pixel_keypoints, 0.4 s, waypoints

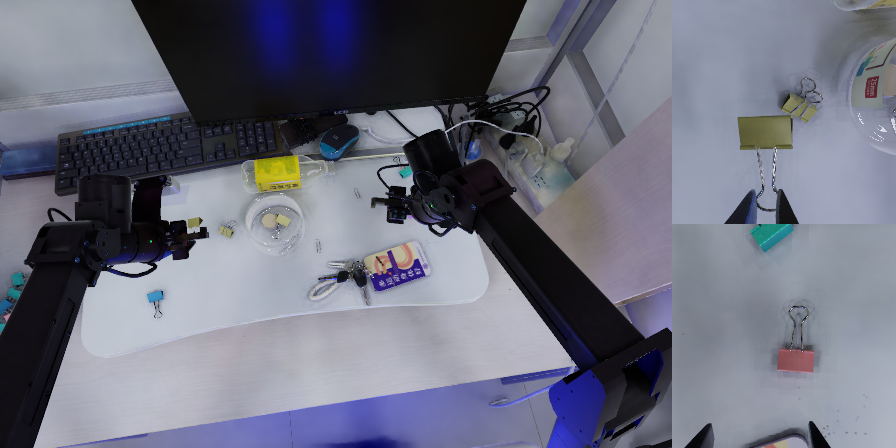R 135 -21 754, -9 7 99, 99 9 8, 46. L -250 30 730, 30 1 95, 95 -13 -29, 12. Camera 814, 0 -40 -92

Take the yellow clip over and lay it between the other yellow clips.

R596468514563481517603485507 L300521521350523526337524519
